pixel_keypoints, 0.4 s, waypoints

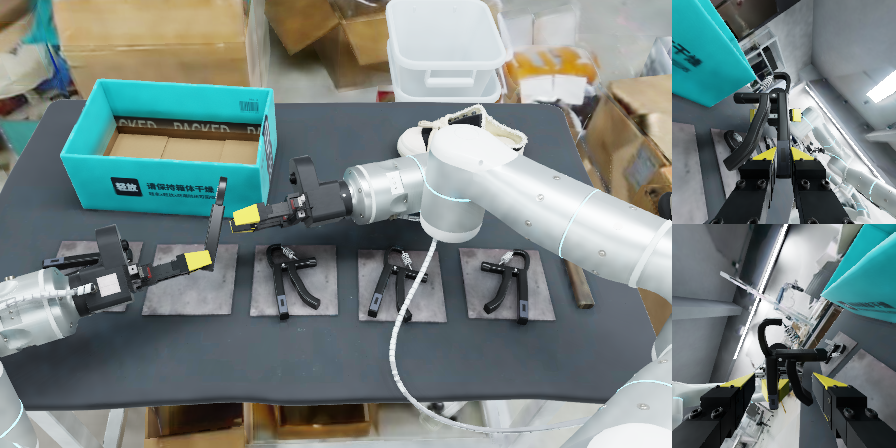R -154 -2 909, -94 20 -29, -25 18 95, 66. L -202 56 867, 92 -26 30, 26 -17 -95, 16. Camera 849, 2 -63 -77

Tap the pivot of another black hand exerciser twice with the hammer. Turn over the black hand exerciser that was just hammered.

R470478496401492497396506497 L288590500369554508368556491
